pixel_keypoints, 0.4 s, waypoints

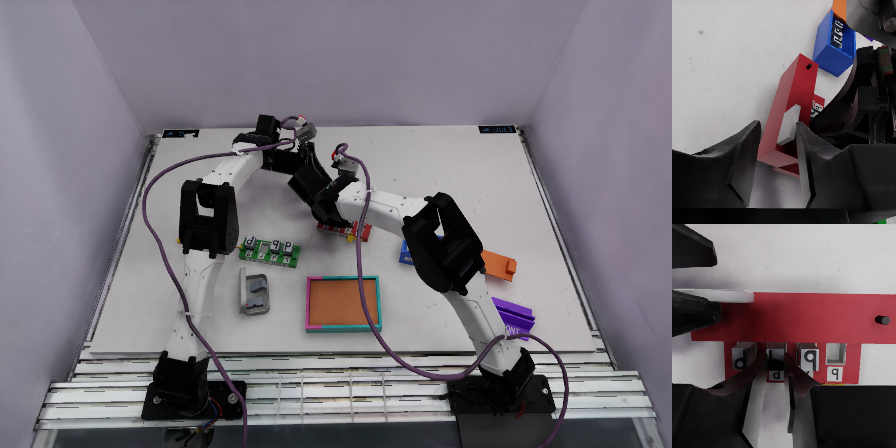R 7 -21 1024, 19 -13 97, 97 21 -16, 15. L -18 -101 1024, 98 19 7, -4 52 -85, 35. Camera 881, -2 -56 -83

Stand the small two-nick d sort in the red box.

R493496500493485502512491499 L446427500492449497494433503
